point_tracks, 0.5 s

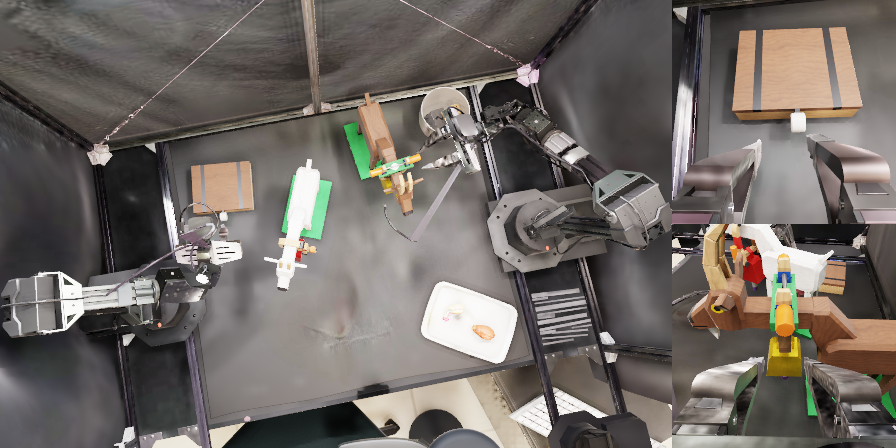R 199 -148 1177, -82 37 43, -33 -93 16, 33. L -300 15 1274, -6 -53 85, 100 -6 4, 35. Camera 1346, 1 -15 -99
0: (473.0, 135.6, 1.125)
1: (427.7, 169.7, 1.172)
2: (419.2, 148.3, 1.181)
10: (206.7, 258.7, 1.172)
11: (225.1, 229.5, 1.275)
12: (202.5, 231.0, 1.273)

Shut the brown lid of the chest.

0: (473.0, 135.7, 1.125)
1: (427.7, 169.9, 1.173)
2: (419.1, 148.2, 1.181)
10: (208.3, 258.5, 1.169)
11: (227.6, 229.2, 1.271)
12: (204.6, 230.5, 1.270)
